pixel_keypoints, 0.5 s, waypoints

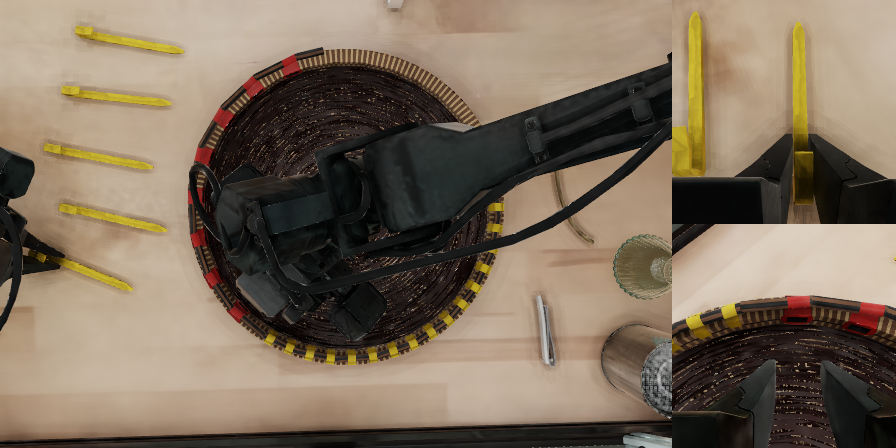R -63 54 637, -45 43 78, -71 -71 -2, 23. L -303 36 686, 59 24 77, -38 93 0, 7. Camera 701, 1 0 -100

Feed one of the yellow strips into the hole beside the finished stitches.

R480519519443613515416573516 L110521448204575455212547455
